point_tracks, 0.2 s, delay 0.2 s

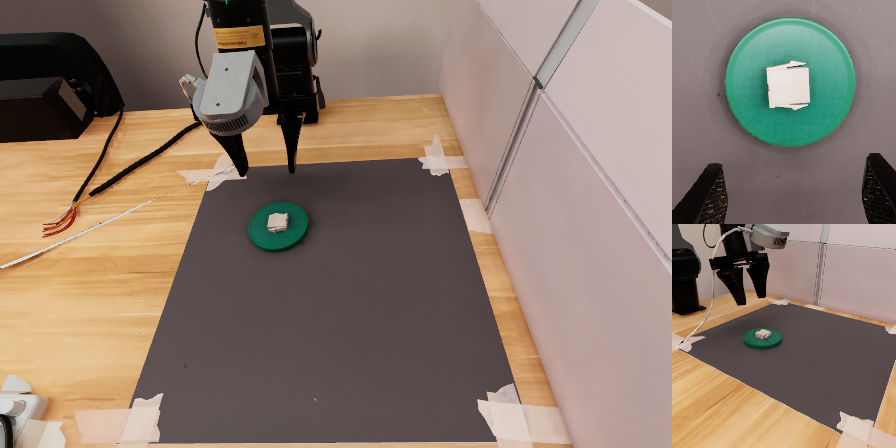R -89 -78 425, 7 83 56, -100 4 6, 58. Camera 370, -8 -62 -78
0: (246.2, 60.0, 0.358)
1: (296.8, 161.8, 0.422)
2: (236.8, 164.9, 0.427)

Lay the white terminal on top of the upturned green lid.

0: (246.0, 57.9, 0.359)
1: (296.8, 159.7, 0.423)
2: (236.9, 163.0, 0.428)
